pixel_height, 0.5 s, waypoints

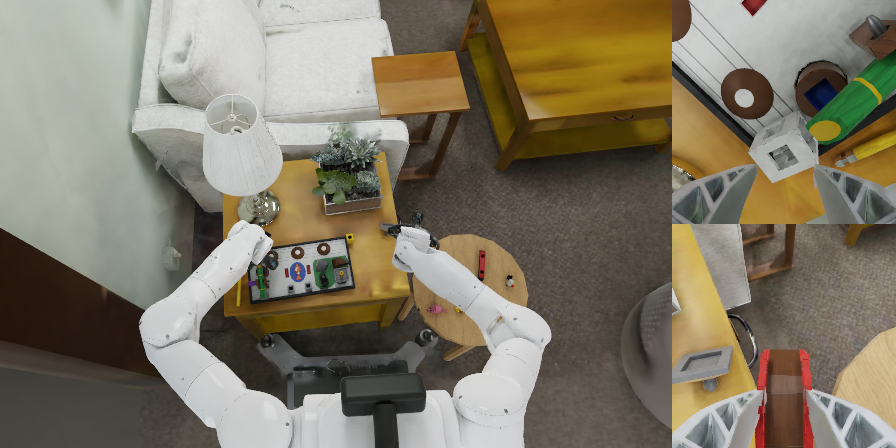R 230 1304 533, 18 85 50, 95 -2 -32, 30. L -264 1342 479, -12 97 22, -55 11 -83, 34. Camera 1433, -1 92 40, 100 1 0

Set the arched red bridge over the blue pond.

R380243135502439495490 L254258087512557515516
